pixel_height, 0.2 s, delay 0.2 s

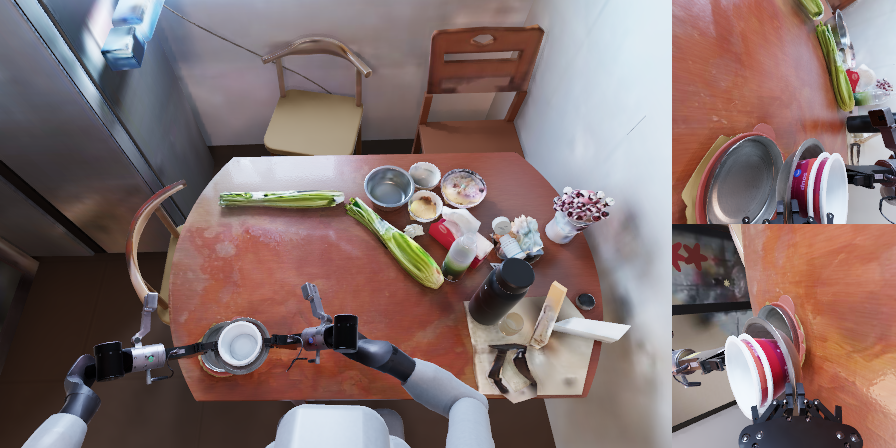R -200 1138 270, -80 60 6, 60 80 1, 5. L -349 1137 263, 76 58 28, 60 -80 2, 9. Camera 1241, -2 87 49, 100 2 0

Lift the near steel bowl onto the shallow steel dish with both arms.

R262343100500500500495 L207345102500500500491
